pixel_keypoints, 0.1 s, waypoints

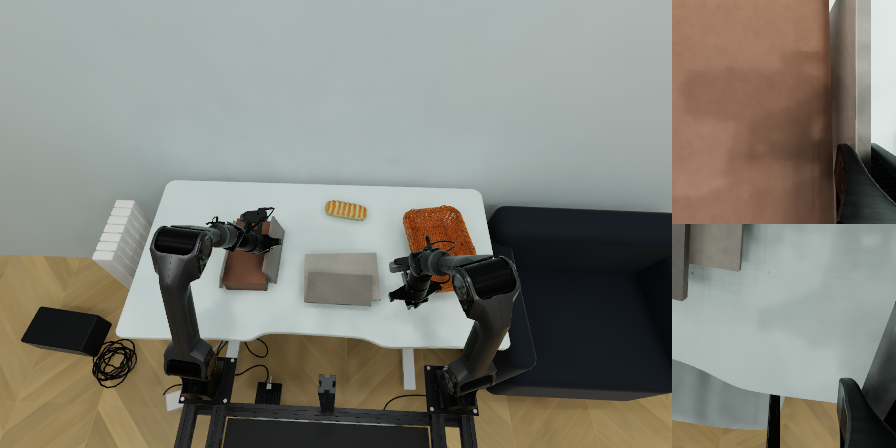R 217 230 1082, 2 64 77, 98 -17 12, 14. L -213 66 1180, 26 13 96, 96 -8 -25, 8. Camera 1138, 1 -52 -85

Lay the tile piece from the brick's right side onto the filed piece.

R581587499570621500579618499 L415526504437531504430531502
